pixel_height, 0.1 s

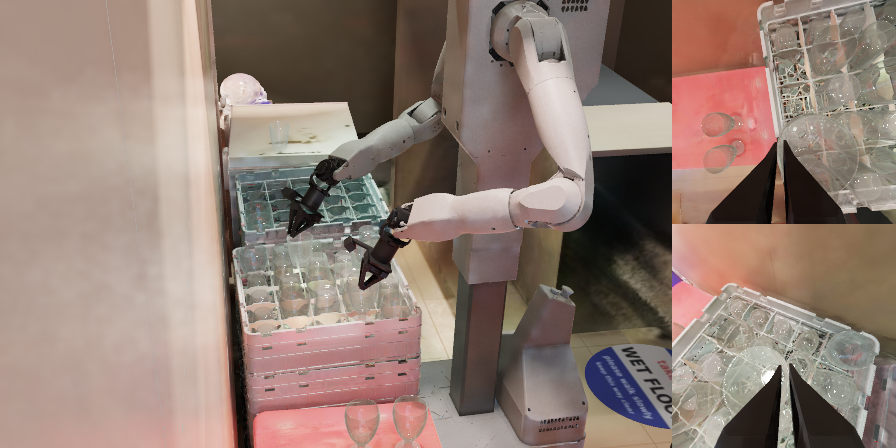R -129 1135 2190, -52 71 -47, -61 7 79, 9. L 72 1153 1920, -49 87 -7, -2 8 100, 7. Base. Camera 1381, 0 45 89, 100 0 0

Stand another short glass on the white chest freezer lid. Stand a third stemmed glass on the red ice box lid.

R291223278500500501491 L365273261501501499493 B500500500
